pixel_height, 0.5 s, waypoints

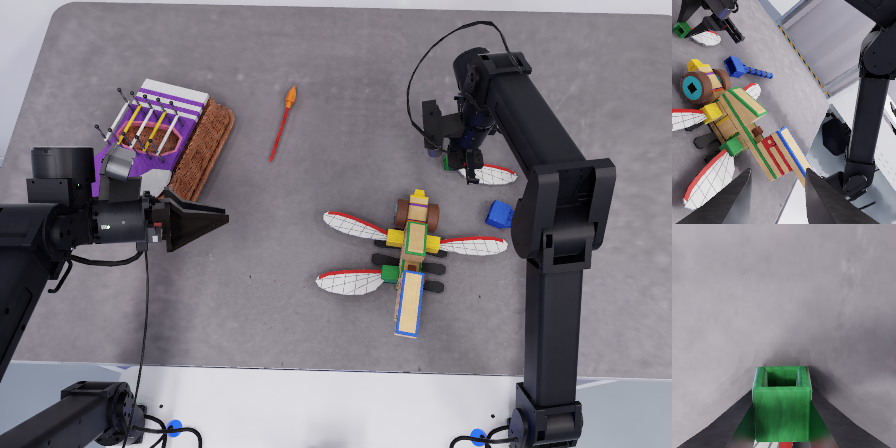R 221 808 474, -7 100 -1, 0 0 100, 24. L -150 585 261, 95 26 16, 30 -73 -61, 25. Camera 824, 0 92 39, 100 0 0

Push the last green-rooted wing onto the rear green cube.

R456155029502501500485 L218216244502501498499
